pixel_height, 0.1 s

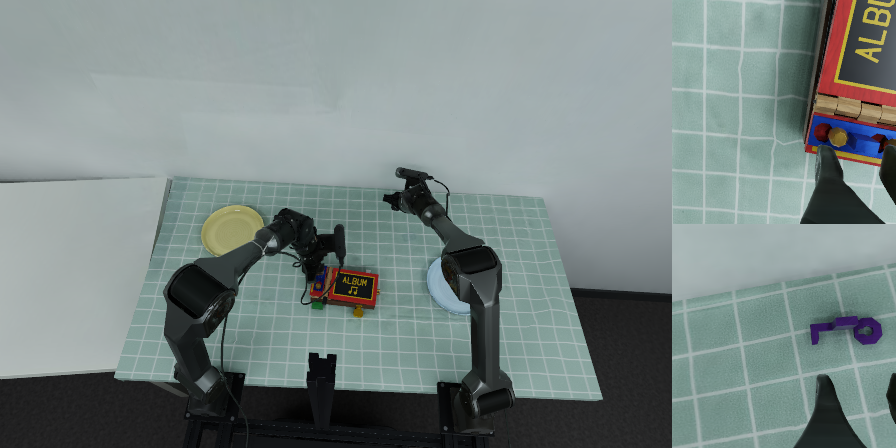R 235 964 671, 8 86 50, 97 4 -22, 35. L -19 915 442, 22 97 5, 1 5 -100, 33. Camera 1025, 2 85 53, 100 -3 0

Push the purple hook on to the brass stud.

R407199066508495498497 L316273102493504505501
